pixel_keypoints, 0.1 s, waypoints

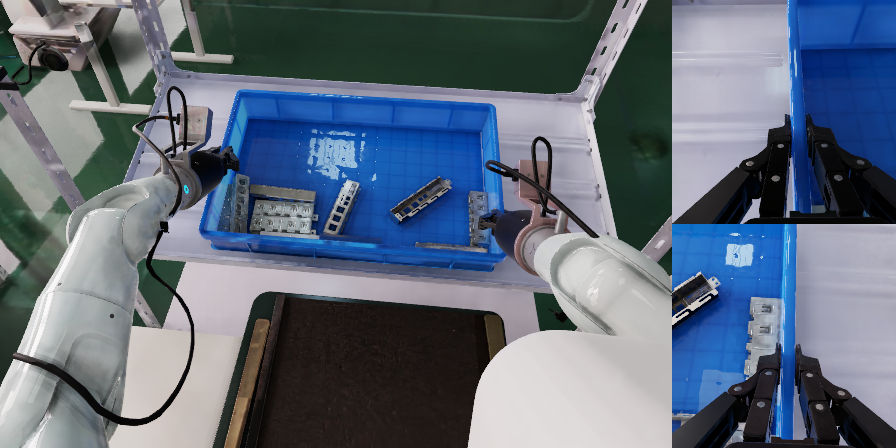R 291 -17 870, 8 -21 98, 99 8 -6, 11. L -217 -144 962, 8 -38 92, 100 8 -6, 11. Camera 1062, 0 -63 -78

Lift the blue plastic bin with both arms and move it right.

R686508499660485499672486499 L373414498398389498388388498
